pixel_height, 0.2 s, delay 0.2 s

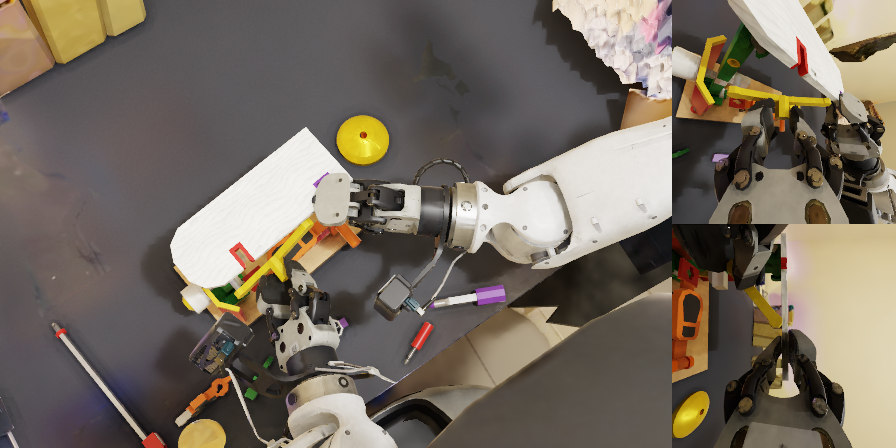R -19 796 244, -100 -2 7, 2 -100 -1, 8. L -58 845 171, -28 35 90, 53 -72 44, 18. Camera 1001, 0 96 27, 100 0 0

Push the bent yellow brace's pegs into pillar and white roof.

R319203204500500500492 L282277154499499501482
